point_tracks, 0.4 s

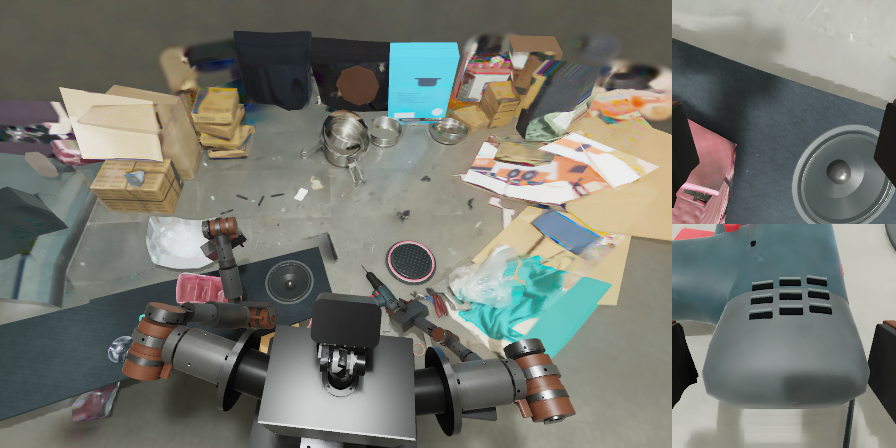R 263 367 1568, -45 -18 88, 83 -45 33, 72. L -404 99 1364, -1 29 96, 82 -55 18, 72. Camera 1540, 2 -57 -82
0: (411.9, 317.2, 1.463)
1: (386.7, 311.6, 1.553)
2: (402.7, 300.8, 1.583)
10: (222.8, 241.9, 1.249)
11: (242.2, 242.8, 1.372)
12: (221.6, 256.1, 1.356)

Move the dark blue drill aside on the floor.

0: (411.1, 317.1, 1.470)
1: (386.1, 311.6, 1.559)
2: (402.0, 300.8, 1.590)
